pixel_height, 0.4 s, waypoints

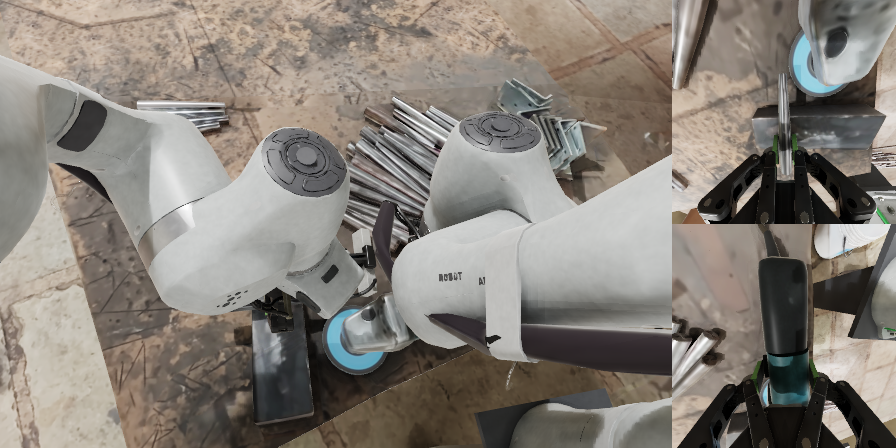R 189 654 186, 6 98 -19, 34 -20 -92, 70. L -34 649 196, -10 99 -2, 13 -1 -99, 22. Camera 703, 7 90 44, 100 -8 0

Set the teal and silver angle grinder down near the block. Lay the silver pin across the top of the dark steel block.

R429311048500500500518 L274300054500500500535
